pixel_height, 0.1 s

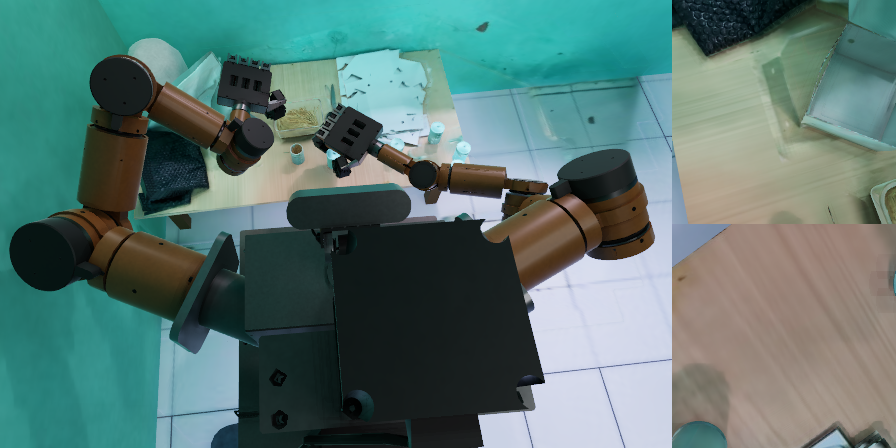R -32 1158 716, -12 99 5, 34 8 -94, 26, tips -92 -78 145, -100 -118 144, -62 -117 142, -37 -90 42, -19 -109 35. L -231 1034 818, -5 100 7, -54 -9 84, 71, tips -97 68 154, -117 142 154, -94 163 152, -37 91 42, -19 109 34. Camera 1224, -1 92 39, 100 2 0

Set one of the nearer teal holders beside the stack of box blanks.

R332155061501500499524t498502502i495491506m488481508r500500500l500500499 L262102190500500500499t500500500i500500500m500500500r500500500l500500500
